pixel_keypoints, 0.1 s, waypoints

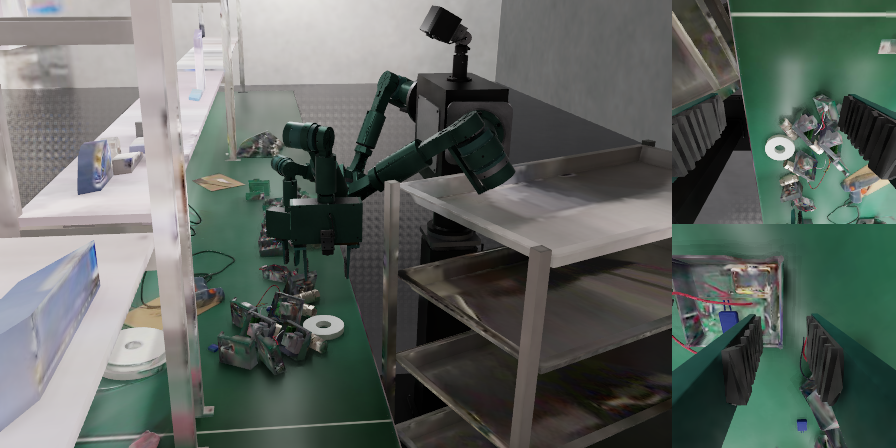R -140 114 2080, 0 94 34, 92 13 -36, 29. L -21 105 1438, 0 94 35, -100 3 -9, 80. Camera 891, 0 -94 -34

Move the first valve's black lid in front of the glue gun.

R456501502451553500462556502 L490495500468573500513571500
